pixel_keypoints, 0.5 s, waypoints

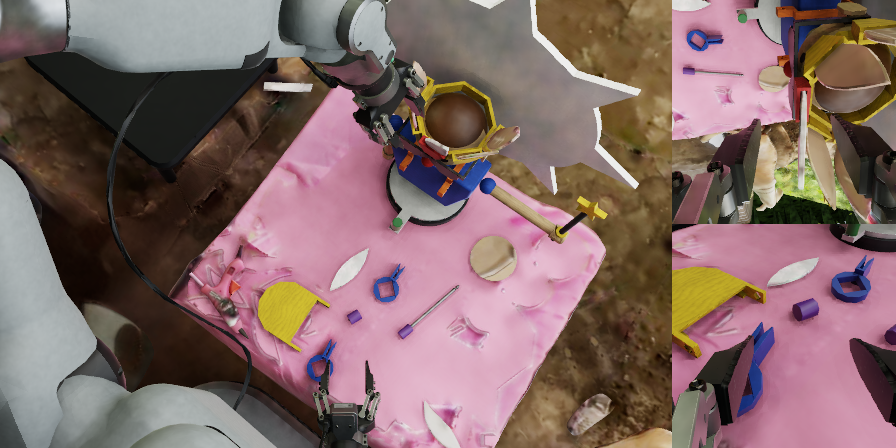R 20 241 1201, 3 -76 65, 100 -2 -8, 64. L 99 -127 940, 40 30 87, 54 -84 5, 45. Camera 1275, 0 -26 -97

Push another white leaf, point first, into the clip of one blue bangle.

R484839516458739511509736511 L507380531551389530535458527
